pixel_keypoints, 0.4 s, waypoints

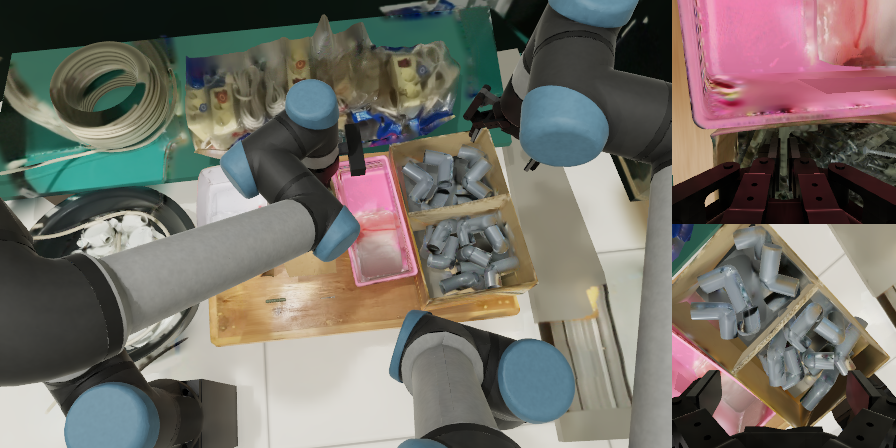R 257 -114 716, 1 38 93, 82 52 -23, 85. L -29 -69 934, 2 37 93, 12 92 -37, 6. Camera 933, -1 -37 -93

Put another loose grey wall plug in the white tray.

R694318500 L481390458485444464484431462
